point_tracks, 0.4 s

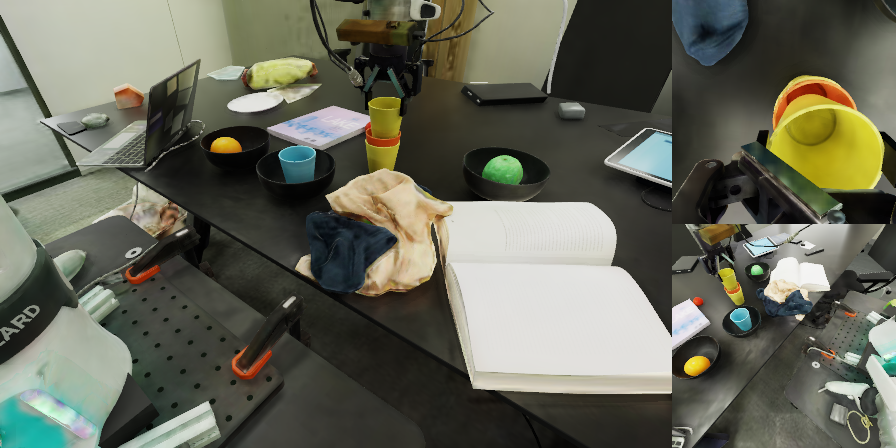R 107 -245 769, 3 81 59, -85 -29 44, 78. Camera 419, -2 -80 -60
0: (388.5, 49.7, 0.699)
1: (406.6, 114.1, 0.748)
2: (365.3, 107.2, 0.791)

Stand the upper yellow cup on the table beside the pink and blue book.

0: (364.8, 26.2, 0.713)
1: (375.4, 89.6, 0.774)
2: (351.0, 86.4, 0.796)
